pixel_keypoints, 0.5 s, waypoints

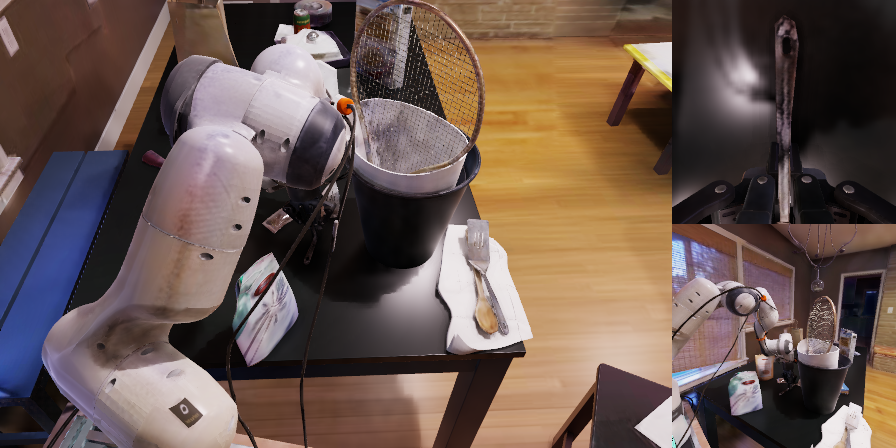R -47 18 1227, 20 77 61, -93 -4 35, 9. Camera 903, 0 -70 -71

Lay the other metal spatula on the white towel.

R469451502484510504477509501
